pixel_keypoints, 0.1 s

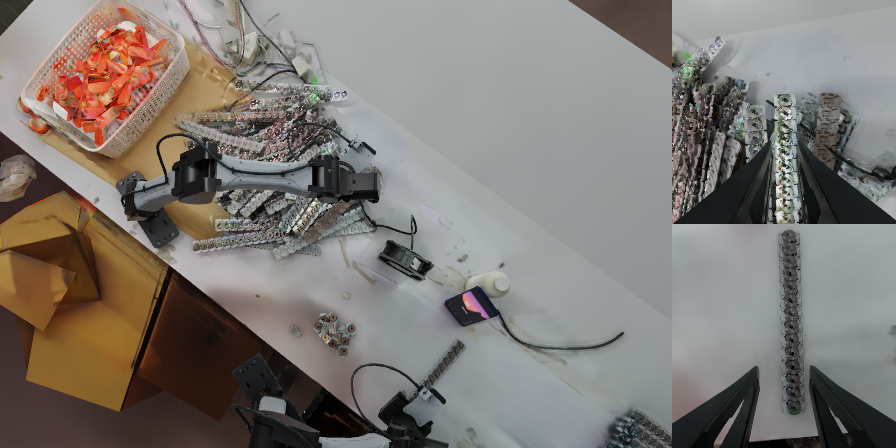R 172 412 1224, 29 -19 94, 74 67 -9, 52. L 19 -128 1281, 16 -31 94, 79 61 7, 27. Camera 1323, 0 -16 -99

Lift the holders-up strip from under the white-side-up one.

R565809500561748500587785500 L502442524512433523500418522
